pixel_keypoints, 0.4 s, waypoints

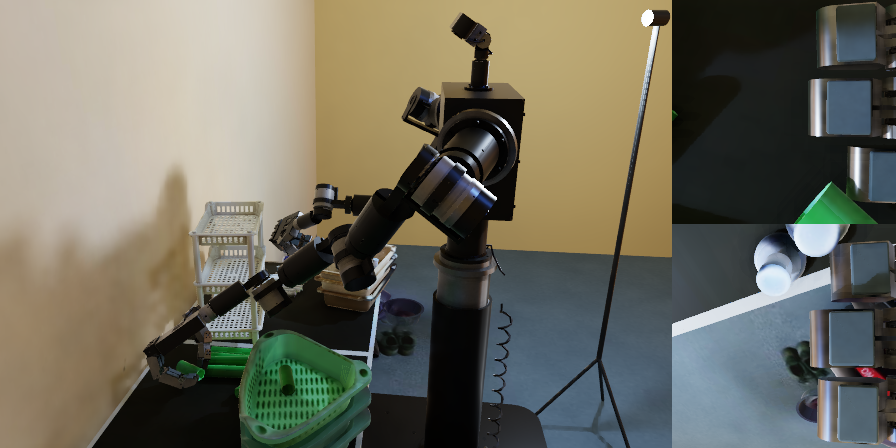R -121 123 2226, 70 62 36, 19 32 -93, 15, tips -111 -69 127, -97 -97 124, -67 -106 120, -45 -125 114. L -354 382 1520, 52 83 21, -54 51 -67, 16, tips -112 69 128, -103 105 122, -67 107 121, -45 126 114. Camera 920, 0 -94 -34

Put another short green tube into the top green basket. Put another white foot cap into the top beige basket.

R444510496467539494468542498t500500500i500500500r500500500 L334656496357717498365705495t500500500i500500500m500500500r499501500
